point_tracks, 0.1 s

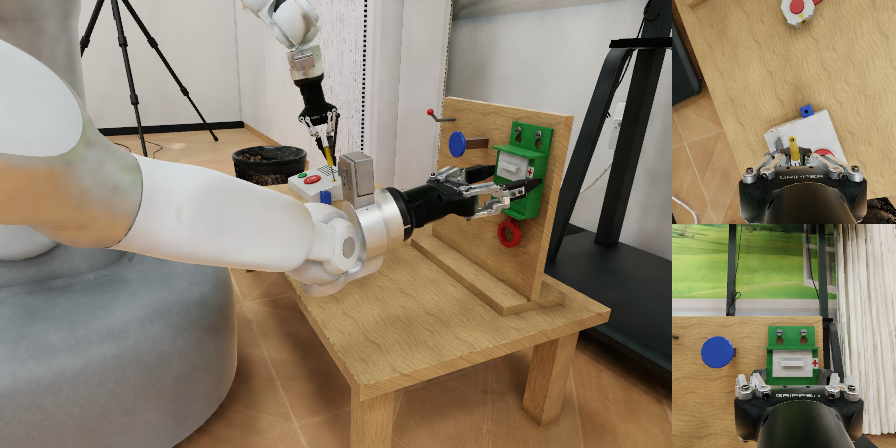R 242 -67 586, 92 -31 23, 34 35 -87, 70. L -19 -166 1058, 23 88 42, -97 25 2, 13. Camera 559, 0 -93 -36
0: (438.7, 200.0, 0.558)
1: (494.3, 166.0, 0.625)
2: (541.3, 182.7, 0.546)
10: (315.9, 106.6, 1.008)
11: (321.7, 157.4, 1.058)
12: (335.0, 153.9, 1.057)

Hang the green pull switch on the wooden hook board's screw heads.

0: (438.6, 201.2, 0.558)
1: (491.0, 165.7, 0.631)
2: (545.2, 184.6, 0.541)
10: (316.0, 106.6, 1.008)
11: (324.4, 156.6, 1.058)
12: (332.4, 154.6, 1.058)
